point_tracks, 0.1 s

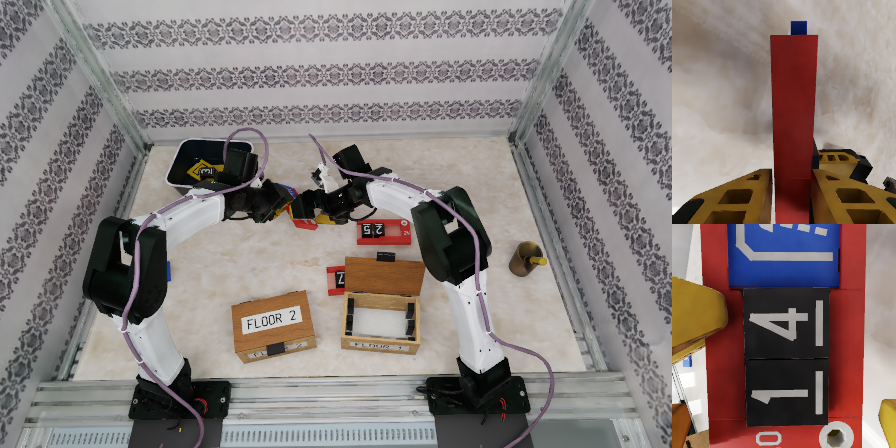R -72 -15 989, -78 35 52, 58 10 81, 90. L -125 -49 988, 52 3 86, 65 -66 -37, 16. Camera 893, -3 -56 -83
0: (345.5, 199.1, 0.926)
1: (291.6, 215.2, 0.944)
2: (320.7, 220.1, 1.033)
10: (251.1, 200.0, 0.886)
11: (289.6, 198.8, 0.982)
12: (280.7, 208.8, 0.995)

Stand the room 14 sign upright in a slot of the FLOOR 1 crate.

0: (354.2, 197.8, 0.917)
1: (300.0, 215.1, 0.936)
2: (329.0, 220.5, 1.024)
10: (250.7, 199.3, 0.884)
11: (288.3, 199.2, 0.982)
12: (282.0, 206.3, 0.992)
